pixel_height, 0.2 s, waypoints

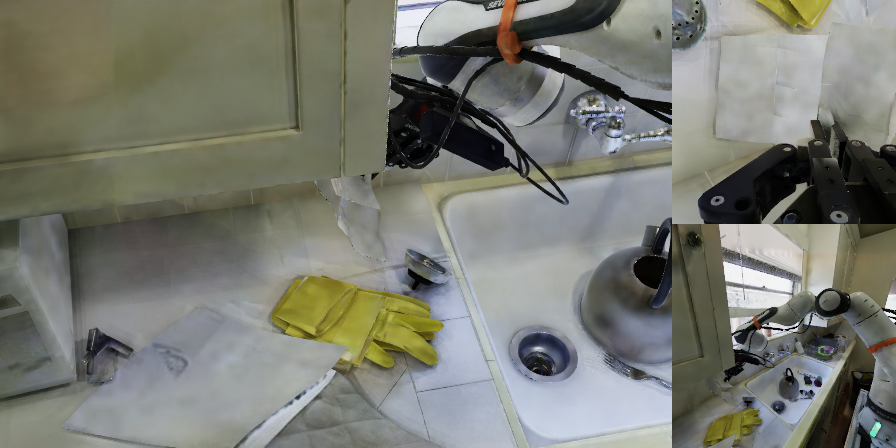R 44 773 816, -60 80 -3, -79 -60 -17, 9. Camera 937, 0 74 67, 100 0 0

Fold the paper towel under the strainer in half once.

R342180128502502510491
